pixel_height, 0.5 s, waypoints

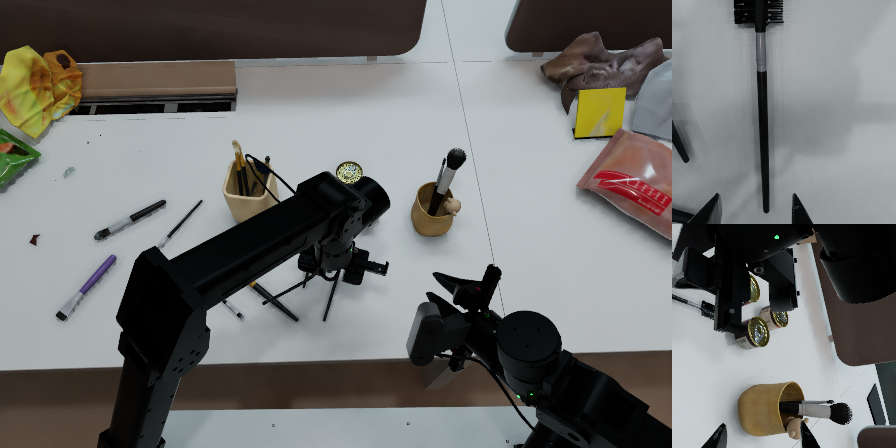R 142 657 233, -49 40 77, 18 -82 54, 32. L -6 785 300, 0 100 -1, 96 0 -27, 31. Camera 849, 0 89 45, 100 0 0

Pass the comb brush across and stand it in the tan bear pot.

R437287193500500500501 L334286008500500500501
